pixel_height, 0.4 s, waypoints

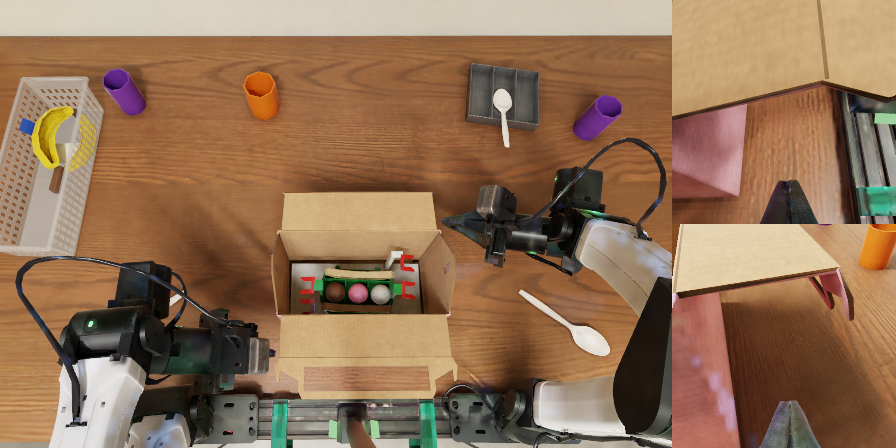R 186 669 235, -90 34 27, 27 -3 96, 0. L -95 653 33, 79 62 0, 0 0 -100, 0. Camera 788, 1 94 33, 100 -1 0

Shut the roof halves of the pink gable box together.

R445222130497498511500 L266354135500500501500
